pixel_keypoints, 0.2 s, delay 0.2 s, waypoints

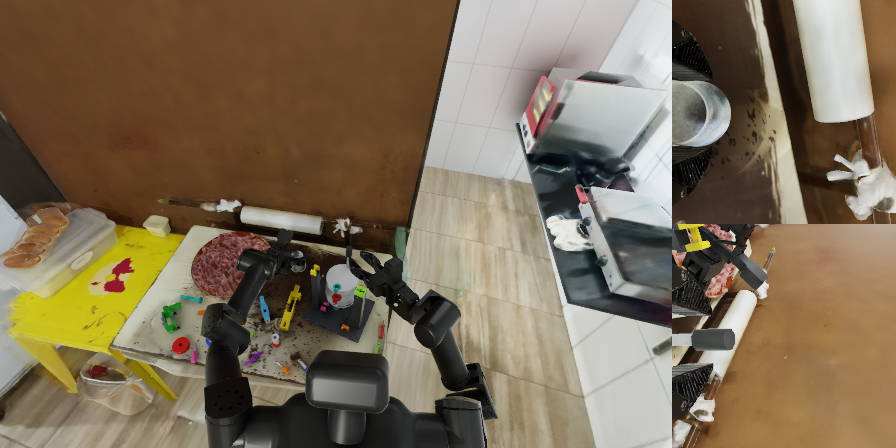R 71 117 1085, -55 -48 68, 83 -39 39, 40. L -173 147 1411, 31 3 95, 90 32 -30, 56. Camera 1207, 2 -68 -73

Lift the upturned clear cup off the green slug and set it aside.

R543583500515556502527547498 L449553500472556497452544503
